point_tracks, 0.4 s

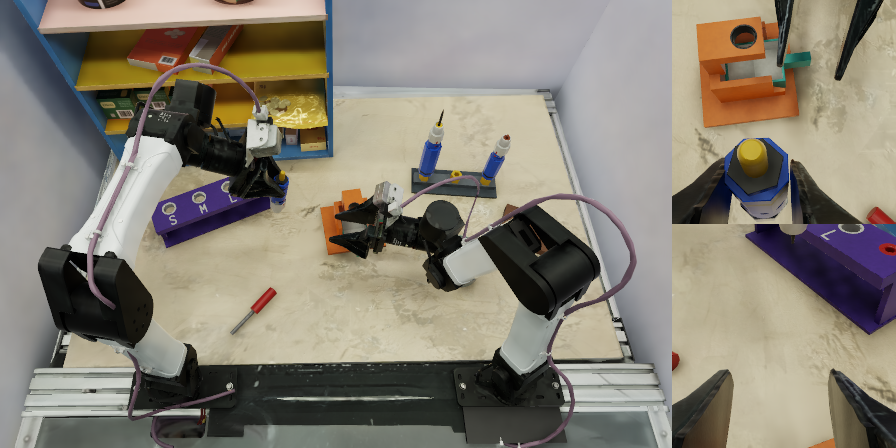R 5 5 919, -98 -21 5, 21 -87 45, 45. L -99 -72 841, 87 19 45, 4 89 -46, 26. Camera 949, 0 -49 -87
0: (399.4, 239.6, 0.913)
1: (335.0, 241.6, 0.905)
2: (341.8, 212.4, 0.934)
10: (212.9, 166.8, 0.787)
11: (279.8, 194.5, 0.830)
12: (280.1, 172.4, 0.852)

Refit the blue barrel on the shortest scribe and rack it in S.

0: (399.4, 239.6, 0.913)
1: (335.0, 241.7, 0.904)
2: (341.7, 212.5, 0.934)
10: (174.8, 168.9, 0.775)
11: (244.5, 178.5, 0.839)
12: (242.1, 169.6, 0.848)
